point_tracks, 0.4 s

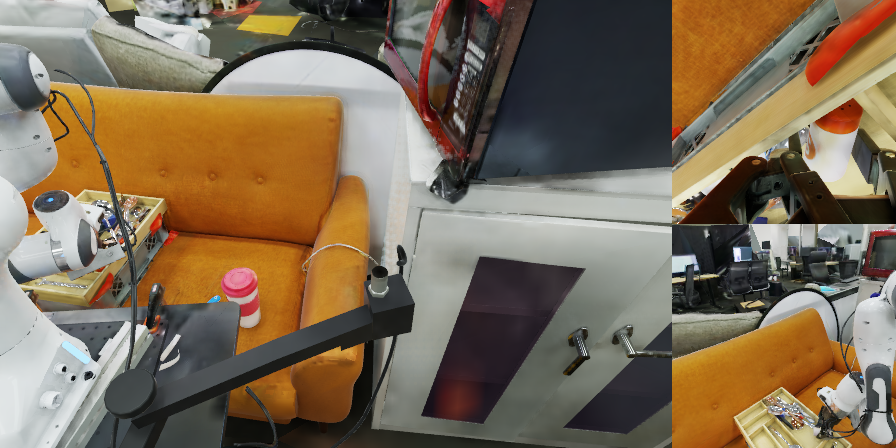R -689 115 1170, -19 49 85, -81 42 -42, 42. Camera 1073, 0 -73 -68
0: (86.5, 245.4, 1.068)
1: (111.4, 258.7, 1.183)
2: (89.1, 268.4, 1.157)

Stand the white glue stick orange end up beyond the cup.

0: (85.9, 244.7, 1.066)
1: (110.6, 258.1, 1.181)
2: (88.5, 267.6, 1.155)
